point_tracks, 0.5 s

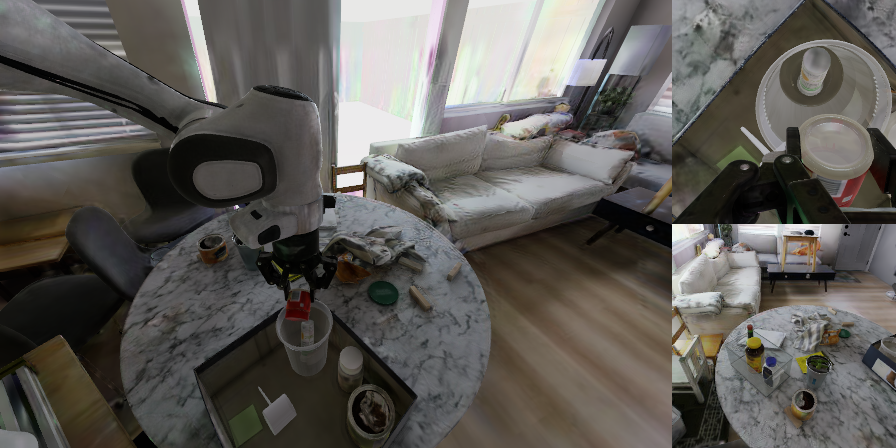R -68 133 490, -3 82 57, 100 6 -5, 44. Camera 606, 0 -82 -57
0: (296.3, 245.0, 0.421)
1: (283.3, 292.9, 0.491)
2: (317.1, 295.6, 0.488)

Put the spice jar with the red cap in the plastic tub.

0: (299.1, 256.5, 0.435)
1: (297.4, 302.3, 0.504)
2: (309.7, 302.8, 0.503)
